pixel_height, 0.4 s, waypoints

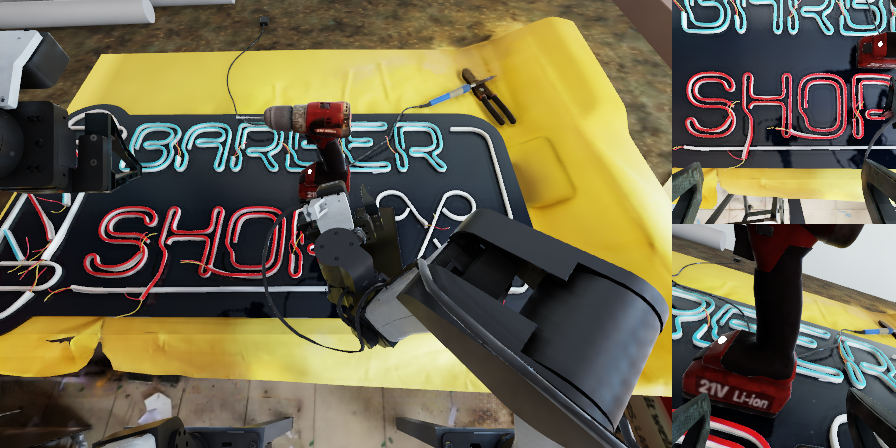R -1 468 321, -6 14 99, 95 -28 9, 86. L -266 248 209, 0 88 47, 100 -1 2, 98. Camera 558, -1 87 50, 100 1 0

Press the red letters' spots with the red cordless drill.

R335189112511498506499 L082169311
